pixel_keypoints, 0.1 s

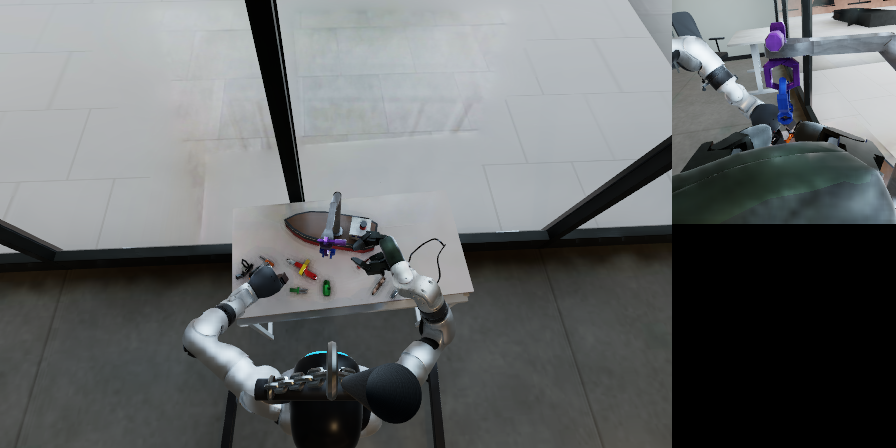R 49 75 840, -98 2 19, 8 -86 50, 20, tips -29 72 131, -24 93 129, -57 44 58. L -207 178 1056, -8 14 99, 94 -31 12, 27, tips 23 59 122, 23 90 125, 50 34 46. Camera 1100, 1 -42 -91

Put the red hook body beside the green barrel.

R570545496520557496522531500t500501500i500499500 L435573499450574497433586495t500501500i500499500
